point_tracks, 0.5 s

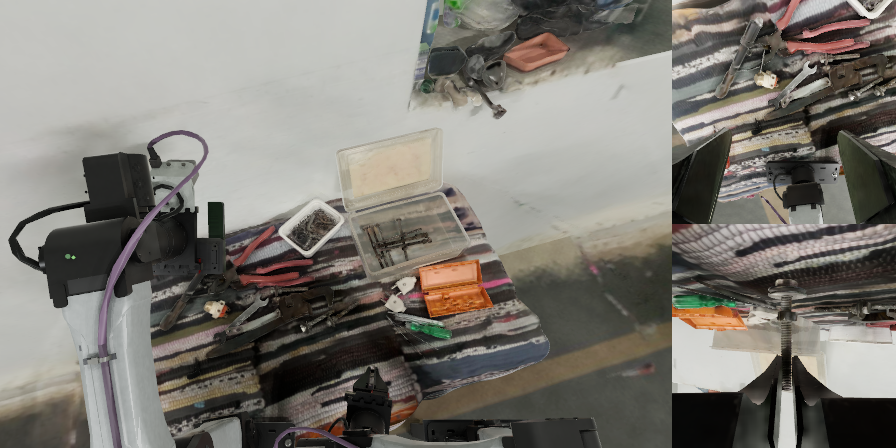R 69 289 733, 14 -13 98, -99 -10 13, 8. L -228 51 611, 1 -5 100, 100 2 0, 87. Camera 875, -1 -44 -90
0: (368.5, 415.4, 0.615)
1: (379.6, 377.3, 0.731)
2: (365.0, 375.2, 0.735)
10: (156.5, 268.4, 0.491)
11: (225.9, 256.6, 0.611)
12: (158.3, 255.4, 0.611)

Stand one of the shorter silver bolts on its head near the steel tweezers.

0: (370.5, 418.3, 0.622)
1: (375.3, 370.1, 0.736)
2: (364.8, 369.1, 0.737)
10: (156.5, 268.5, 0.491)
11: (226.0, 256.6, 0.610)
12: (158.5, 255.4, 0.611)
